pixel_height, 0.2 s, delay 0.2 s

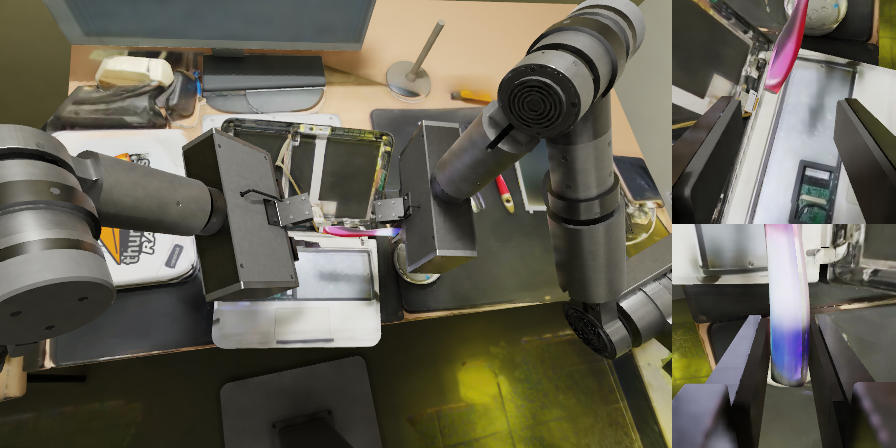R 177 491 163, 0 100 -1, -2 1 100, 13. L 42 452 145, 62 77 16, 25 1 -97, 34. Camera 652, 16 93 32, 98 -17 0

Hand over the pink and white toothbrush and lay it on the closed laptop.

R362228163500480500494 L307231201500500500498
